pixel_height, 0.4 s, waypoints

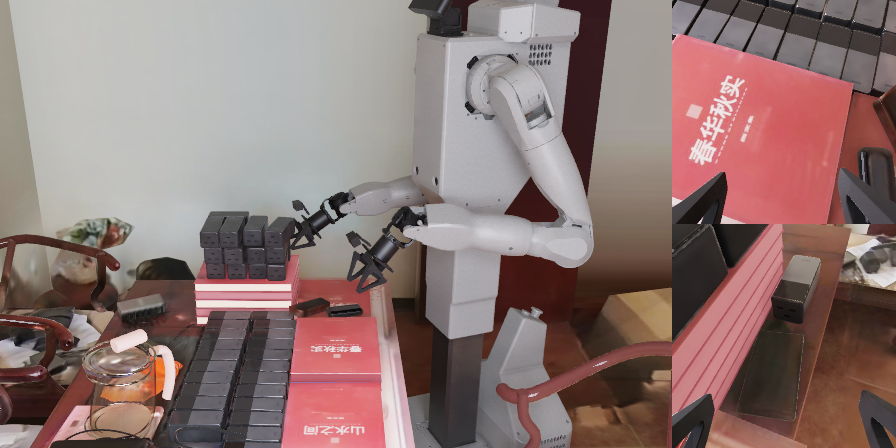R -151 859 2184, -80 50 -32, -34 5 94, 89. L 52 788 1709, -64 74 -18, -30 -2 96, 69. Camera 996, 0 34 94, 100 0 0

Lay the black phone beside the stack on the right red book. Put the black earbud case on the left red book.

R289264065502501494500 L356286191503504482502
